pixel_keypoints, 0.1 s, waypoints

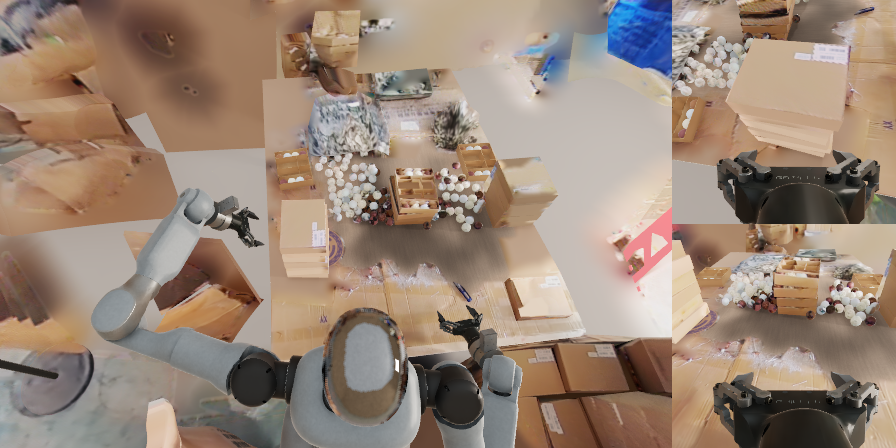R 398 289 1255, -17 -41 89, 98 -17 11, 102. L -264 28 1294, 48 25 84, 27 87 -41, 102. Camera 1422, 0 -51 -86

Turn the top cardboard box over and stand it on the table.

L417480514436523515434478515
